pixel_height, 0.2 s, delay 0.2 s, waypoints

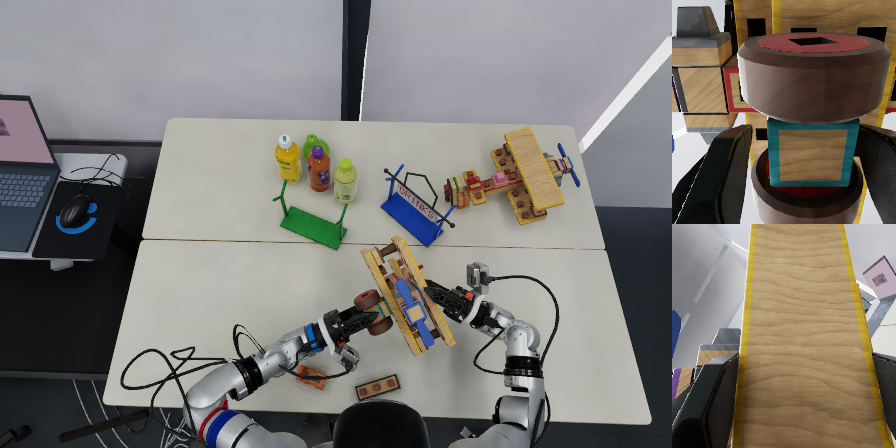R 157 816 270, -88 -29 37, -6 85 52, 63. L 58 850 232, 91 -20 37, -3 84 54, 48. Camera 1048, -1 90 44, 100 2 0

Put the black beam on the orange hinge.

R424286233501500500485 L362317188499500501501
